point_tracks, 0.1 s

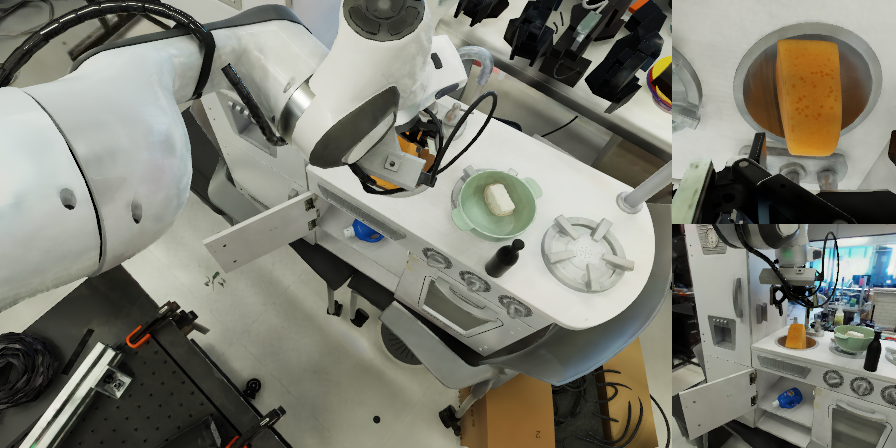R 92 -139 696, 15 13 98, -90 -38 19, 89. Camera 937, 0 -42 -91
0: (391.1, 108.9, 0.579)
1: (425.1, 149.9, 0.686)
2: (362.3, 126.8, 0.707)

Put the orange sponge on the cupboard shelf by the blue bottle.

0: (391.1, 108.8, 0.579)
1: (424.6, 149.6, 0.686)
2: (362.8, 126.8, 0.706)
